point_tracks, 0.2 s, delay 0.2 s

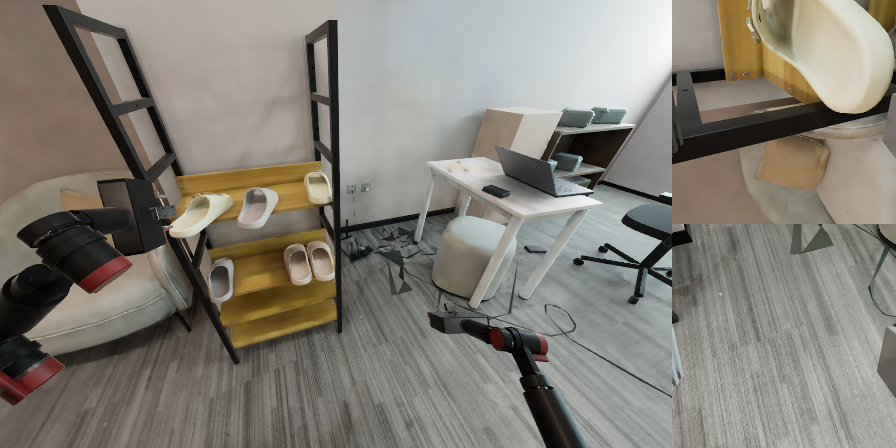R 374 325 817, -3 20 98, 100 0 3, 70. L -427 -29 563, -26 -12 96, 12 98 16, 70. Base. Camera 1270, -1 -83 -55
0: (459.1, 322.4, 0.700)
1: (428.1, 315.0, 0.816)
2: (453.0, 314.7, 0.819)
10: (134.1, 216.6, 0.448)
11: (167.3, 229.9, 0.571)
12: (158.4, 193.8, 0.556)
base: (0.000, 0.000, 0.000)

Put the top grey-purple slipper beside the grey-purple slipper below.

base: (0.019, -0.006, -0.038)
